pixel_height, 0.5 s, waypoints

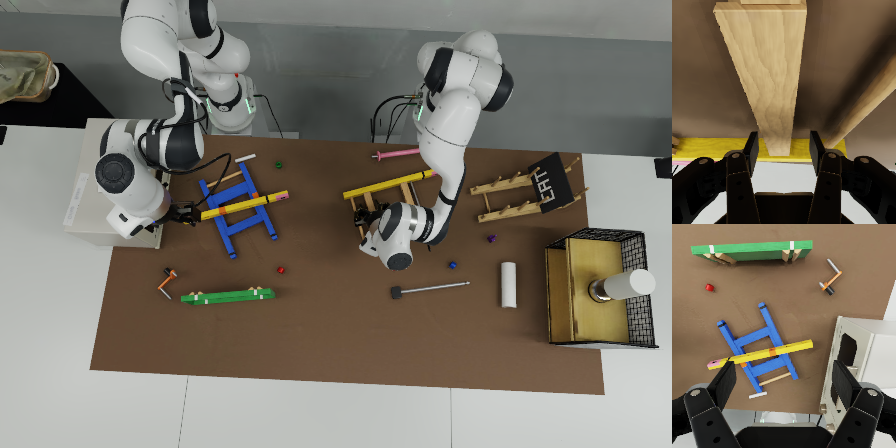R -401 1082 305, -1 100 -1, -100 -1 -4, 87. L 106 1429 466, -18 70 69, -96 1 -27, 51. Camera 1449, 0 96 27, 100 0 0

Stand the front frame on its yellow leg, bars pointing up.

L370204009499501501499
